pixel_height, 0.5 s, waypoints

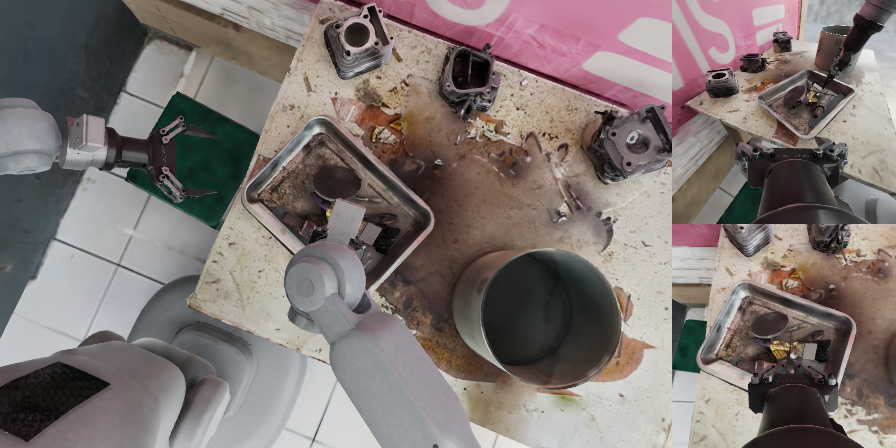R 14 800 56, 10 96 25, 93 0 -37, 14. L -218 772 182, 74 67 2, 3 0 -100, 101. Camera 876, 0 100 9, 100 0 0

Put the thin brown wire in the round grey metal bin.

R344232040499500500499 L217165104501499501500
